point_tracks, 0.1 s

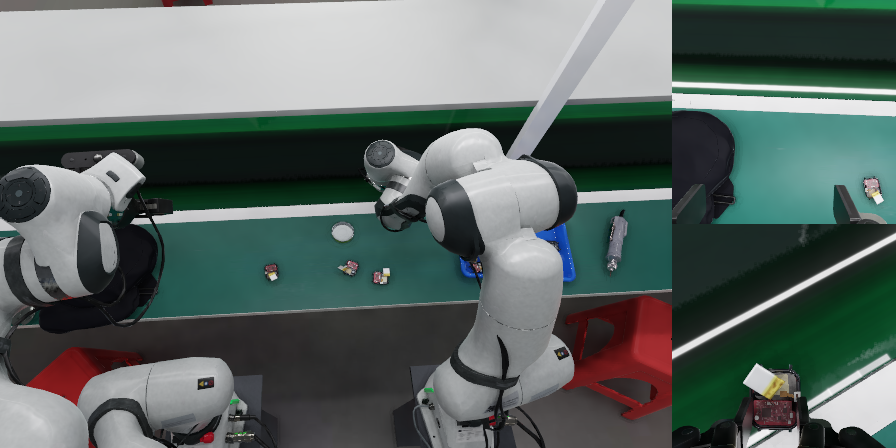R 165 -106 1284, 18 15 97, 89 39 -23, 35. L -394 -25 839, -5 2 100, 100 -8 5, 90. Camera 1113, 1 -48 -88
0: (386.0, 180.2, 1.168)
1: (380.4, 186.8, 1.291)
2: (396.6, 193.4, 1.278)
10: (114.9, 208.2, 0.719)
11: (170.7, 209.8, 0.842)
12: (116.2, 213.8, 0.836)

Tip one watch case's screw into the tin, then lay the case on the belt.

0: (386.8, 175.2, 1.190)
1: (381.1, 184.8, 1.311)
2: (392.9, 189.1, 1.303)
